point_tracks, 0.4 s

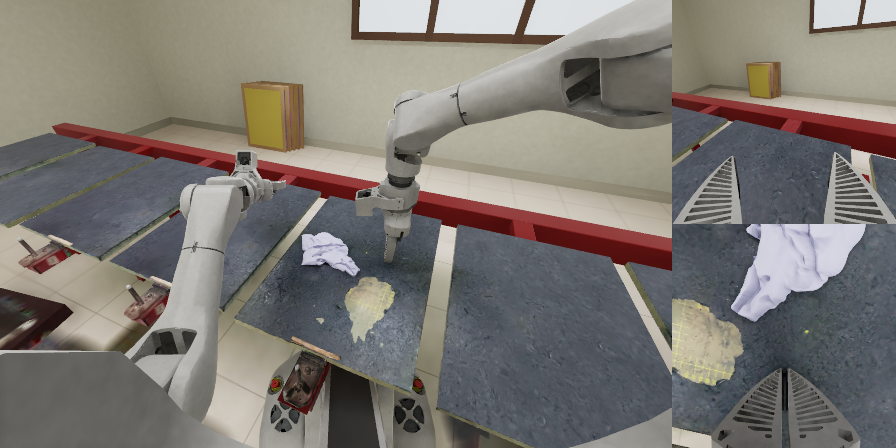R 143 92 744, 1 78 63, 15 -62 77, 4. L -227 -127 853, -4 -23 97, 100 0 4, 119. Base. Camera 557, -1 -78 -62
0: (393.3, 223.3, 0.668)
1: (388.1, 260.6, 0.735)
2: (388.1, 254.3, 0.753)
10: (254.2, 187.2, 0.737)
11: (286.0, 183.7, 0.856)
12: (241.5, 183.6, 0.850)
base: (0.000, 0.000, 0.000)

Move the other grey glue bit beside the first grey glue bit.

0: (393.9, 221.3, 0.665)
1: (388.7, 258.5, 0.732)
2: (388.7, 253.1, 0.748)
10: (254.2, 187.3, 0.737)
11: (286.0, 183.8, 0.856)
12: (241.5, 183.6, 0.850)
